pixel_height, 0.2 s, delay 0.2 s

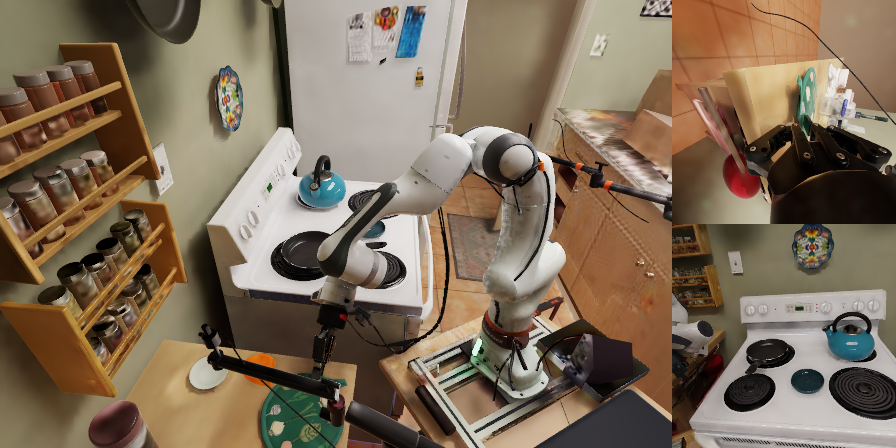R -43 814 524, -26 56 -79, -19 -83 -52, 16. Camera 847, 0 58 82, 100 0 0

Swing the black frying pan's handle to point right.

R321375022505499500509
